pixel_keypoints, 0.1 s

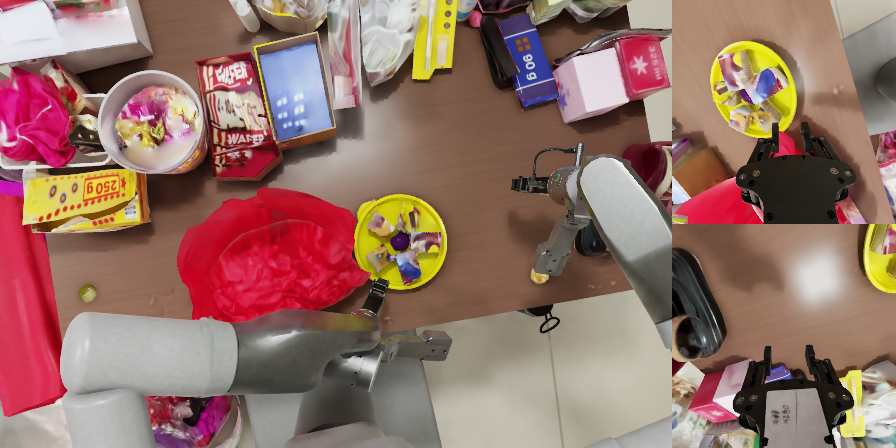R 336 -61 1042, -2 -5 100, -99 -12 -3, 42. L 78 123 1077, 25 -25 93, -23 92 31, 27. Camera 1175, 0 -4 -100

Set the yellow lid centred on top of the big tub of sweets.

R724445500716449500678443500 L530650503540623502547593503
